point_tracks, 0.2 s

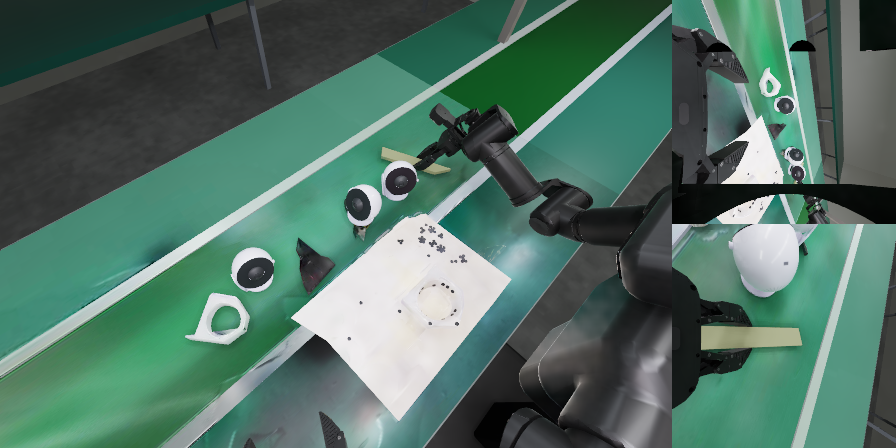R 301 -223 1066, -46 29 84, 42 -76 49, 43. L -80 317 476, -23 -36 90, 95 -28 13, 108. Camera 807, 0 -52 -85
0: (444.5, 145.5, 0.965)
1: (416.6, 168.3, 1.050)
2: (421.5, 156.8, 1.081)
10: (294.5, 512.5, 0.368)
11: (324.4, 405.7, 0.484)
12: (247.6, 434.6, 0.467)

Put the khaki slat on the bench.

0: (446.1, 139.9, 0.948)
1: (419.3, 159.0, 1.045)
2: (420.9, 155.3, 1.054)
